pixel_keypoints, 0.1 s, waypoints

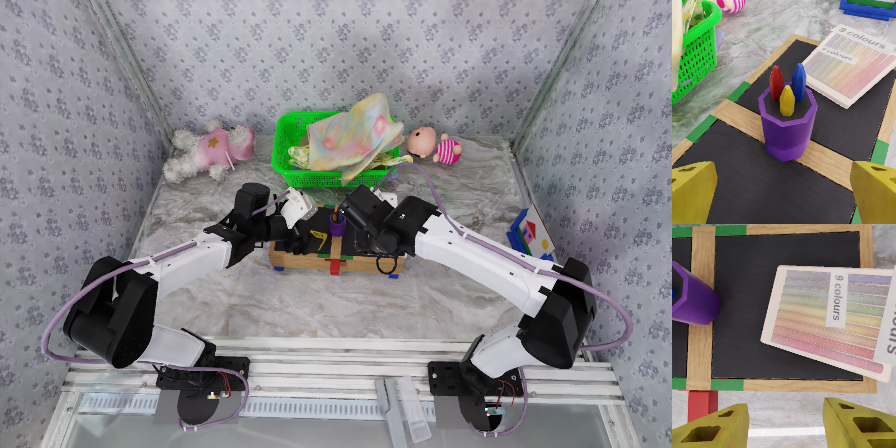R 87 37 809, -2 8 100, 100 7 2, 35. L -46 3 867, 80 -6 59, 43 74 -51, 70. Camera 869, -1 -56 -83

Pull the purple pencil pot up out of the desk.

R547521500524523499551526500 L445506514497524511481479516
